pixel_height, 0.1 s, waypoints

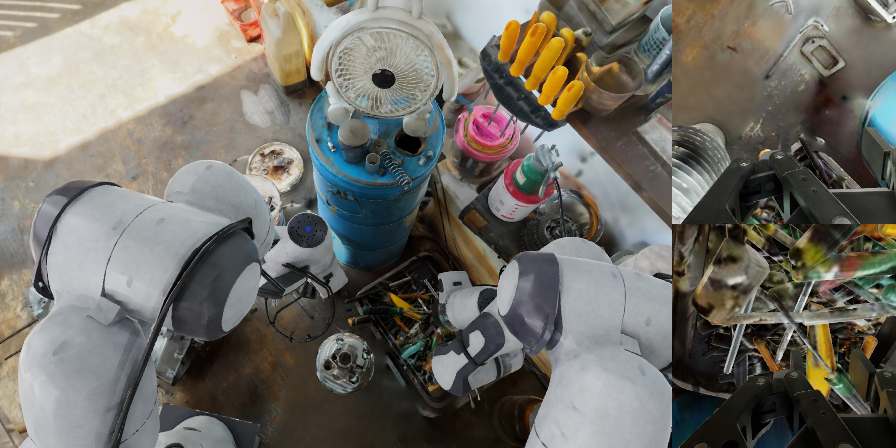R 228 1137 196, -16 98 13, -63 0 -77, 39. L -64 1036 269, -2 100 0, 18 0 98, 56. Camera 1286, -1 93 37, 100 1 0

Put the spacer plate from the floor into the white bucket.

R437310204493507492499 L312277162502467499501
